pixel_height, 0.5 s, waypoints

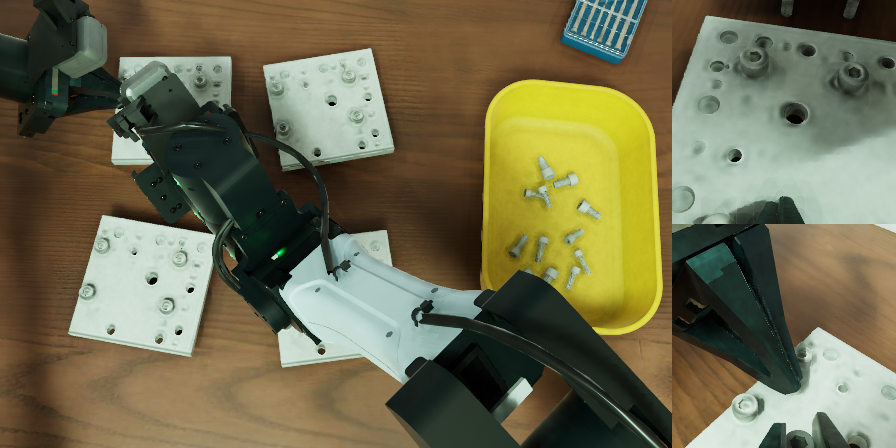R -154 624 300, -59 42 69, 76 -2 66, 9. L -201 664 342, 80 60 6, 11 -5 -99, 0. Camera 712, 2 95 30, 100 -2 0

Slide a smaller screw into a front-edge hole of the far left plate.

R147132079499493503493 L121109033496501504500
